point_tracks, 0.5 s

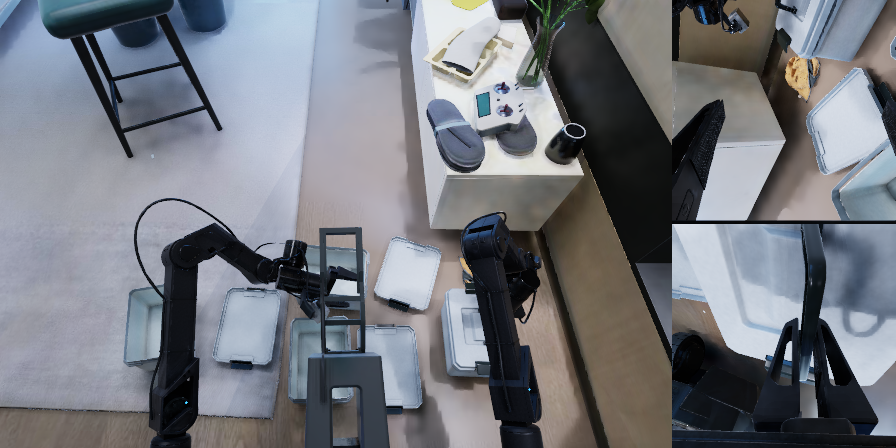R 426 265 1122, -23 69 68, 97 16 17, 9. L 41 177 1043, 94 24 24, -34 74 59, 92. Camera 1291, -2 -53 -85
0: (513.3, 295.2, 1.040)
1: (485.6, 319.6, 1.119)
2: (495.0, 320.8, 1.124)
10: (307.2, 283.4, 1.014)
11: (344.2, 306.6, 1.076)
12: (360.1, 278.8, 1.010)

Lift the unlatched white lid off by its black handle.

0: (517.0, 290.6, 1.017)
1: (490.3, 315.6, 1.099)
2: (497.0, 316.5, 1.102)
10: (307.2, 283.4, 1.014)
11: (344.2, 306.7, 1.076)
12: (360.1, 278.7, 1.010)
